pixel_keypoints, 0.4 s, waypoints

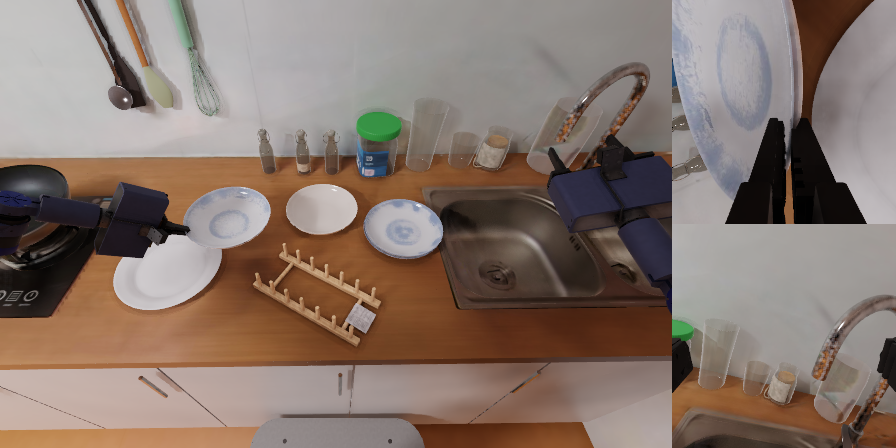R 425 -129 553, -1 -80 60, 95 -18 -24, 82. L -352 15 735, 61 17 77, -52 82 23, 3. Base. Head 0 47. Camera 672, 0 -68 -73

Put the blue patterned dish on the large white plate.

R781467500712399500778378500 L210543447281554452283546454 B500500501 E500500
